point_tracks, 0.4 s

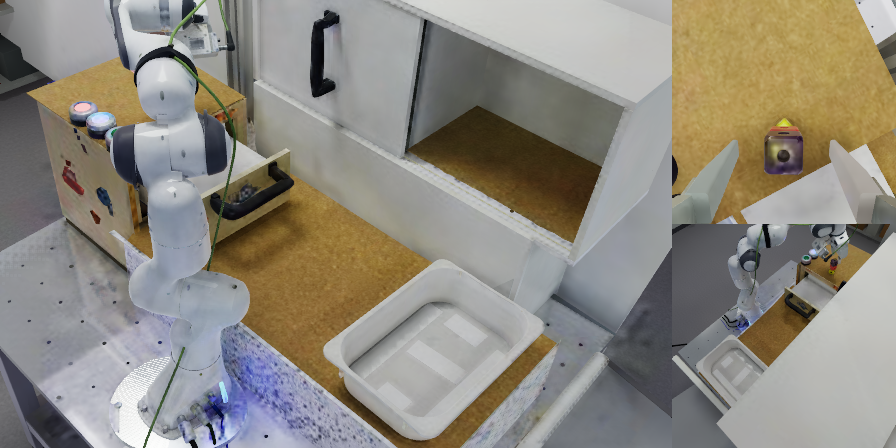R -407 -387 1859, -13 56 82, 95 -16 26, 79. Camera 1294, 5 -76 -65
0: (170.3, 31.5, 1.761)
1: (152.8, 71.0, 1.846)
2: (192.8, 66.7, 1.872)

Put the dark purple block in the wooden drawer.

0: (171.5, 44.0, 1.774)
1: (154.3, 82.7, 1.860)
2: (194.2, 78.1, 1.885)
